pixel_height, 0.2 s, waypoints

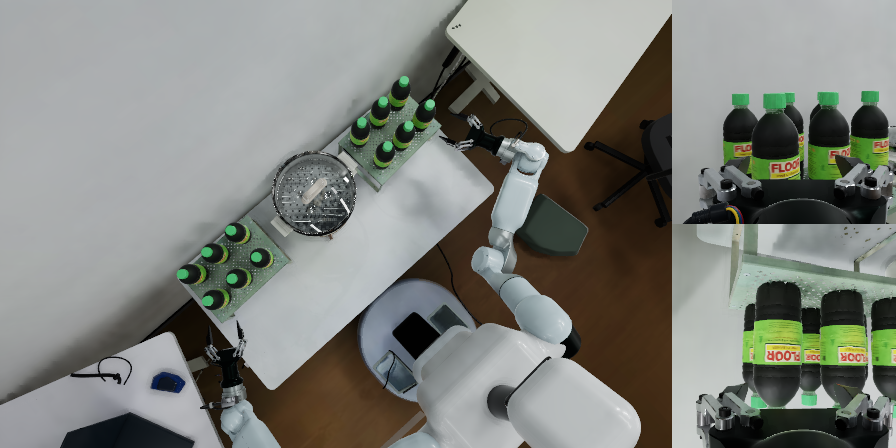R 372 1313 503, -87 19 45, -46 1 -89, 89. L -361 1318 -156, -18 1 98, 98 0 18, 90. Camera 1594, 0 99 13, 100 0 0

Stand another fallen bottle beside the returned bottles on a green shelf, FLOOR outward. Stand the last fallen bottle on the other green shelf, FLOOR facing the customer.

R446126281500500500501 L224323274500501500500
